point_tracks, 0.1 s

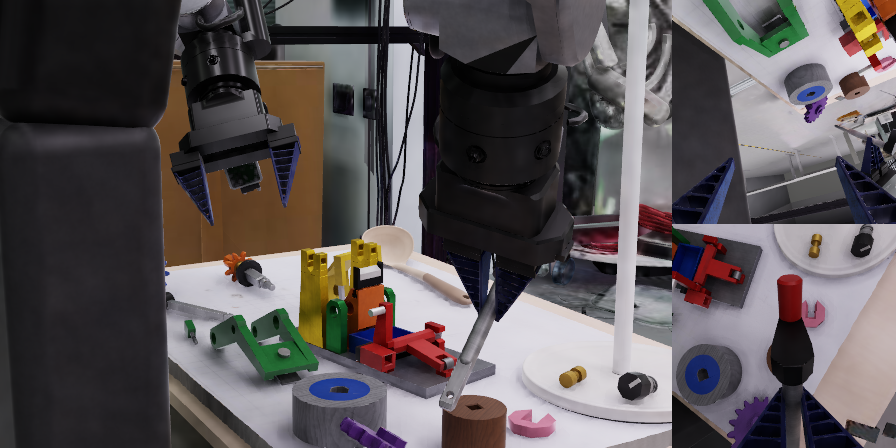R 132 69 826, 9 72 69, 87 28 -40, 14. L -97 -17 1065, 22 84 -49, 97 -25 1, 80. Camera 385, 0 -98 -21
0: (495.5, 201.6, 0.743)
1: (473.1, 299.7, 0.833)
2: (510.5, 312.3, 0.819)
10: (228.7, 121.3, 1.124)
11: (291.4, 197.2, 1.065)
12: (202.8, 219.6, 1.064)

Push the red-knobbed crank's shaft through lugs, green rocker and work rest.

0: (488.5, 195.9, 0.743)
1: (474.0, 293.3, 0.833)
2: (496.3, 300.2, 0.825)
10: (235.4, 115.4, 1.124)
11: (298.5, 187.3, 1.060)
12: (209.5, 212.5, 1.062)
